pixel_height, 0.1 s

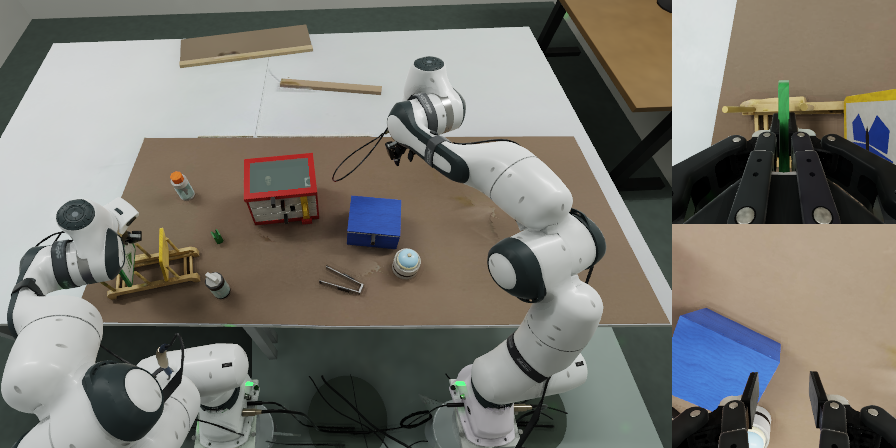R 204 882 757, -1 100 2, 94 0 35, 43. L -624 945 506, -27 91 31, 96 23 18, 10. Camera 1130, -1 86 51, 100 1 0

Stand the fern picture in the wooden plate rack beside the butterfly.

R404160248500500500501 L122242186502497501491
